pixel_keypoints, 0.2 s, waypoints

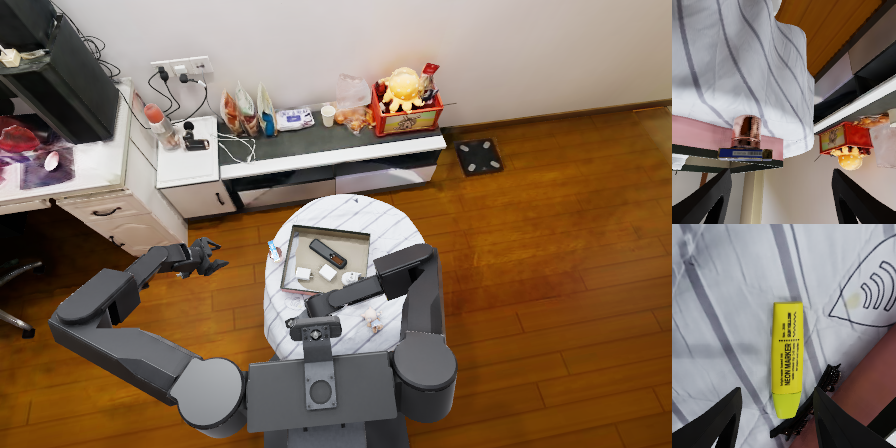R -55 298 1167, -4 35 94, -37 -87 31, 45. L -386 106 1199, 56 3 83, -52 -77 37, 64. Camera 1238, -1 -43 -90

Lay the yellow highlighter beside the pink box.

R482628523487649521479617522 L355550500381530501392564498
